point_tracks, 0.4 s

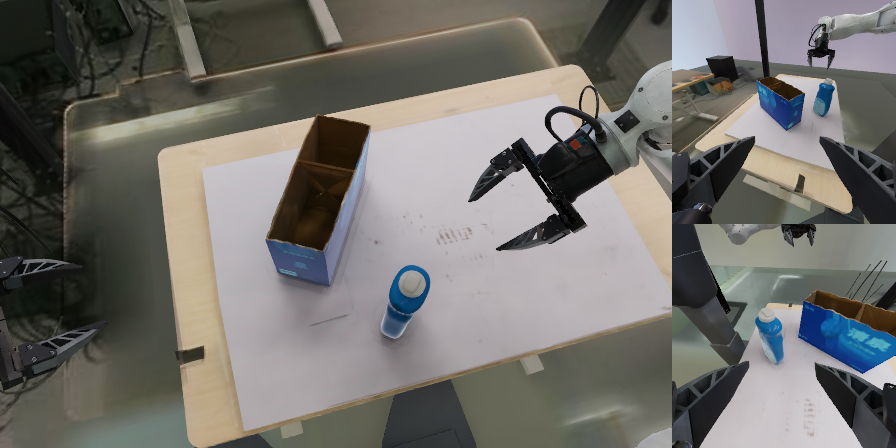R 226 -6 667, -73 55 41, -38 -82 42, 80. L -311 93 569, 75 -20 62, 53 75 -39, 80. Camera 807, 0 -44 -90
0: (571.1, 169.9, 0.618)
1: (512.0, 249.2, 0.646)
2: (475.4, 192.5, 0.689)
10: (-41.8, 334.1, 0.494)
11: (95.1, 334.1, 0.549)
12: (69.6, 267.4, 0.588)

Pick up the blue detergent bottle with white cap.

0: (514.4, 203.1, 0.644)
1: (472.1, 285.6, 0.664)
2: (427.6, 233.4, 0.699)
10: (-26.6, 299.5, 0.491)
11: (104.7, 324.5, 0.534)
12: (95.8, 249.0, 0.576)
